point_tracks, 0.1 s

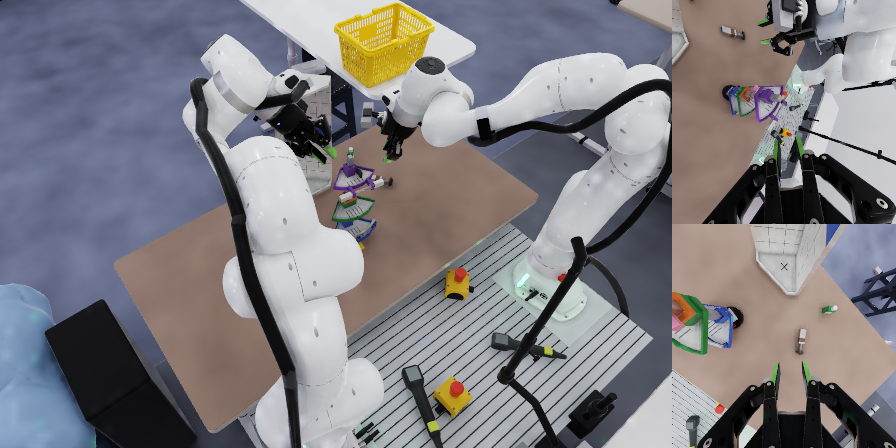R 153 -209 1422, -22 47 85, 7 -86 50, 40. L -22 -161 1132, 66 56 50, 74 -34 -58, 30. Camera 1171, 0 -63 -78
0: (401.8, 127.2, 1.319)
1: (387.8, 161.4, 1.407)
2: (388.2, 145.4, 1.437)
10: (290.6, 121.2, 1.072)
11: (334.4, 150.8, 1.118)
12: (319.0, 159.8, 1.147)

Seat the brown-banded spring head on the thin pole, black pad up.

0: (402.6, 130.1, 1.344)
1: (387.4, 163.5, 1.430)
2: (388.5, 148.0, 1.461)
10: (292.9, 117.0, 1.071)
11: (333.7, 150.8, 1.118)
12: (317.3, 158.8, 1.146)
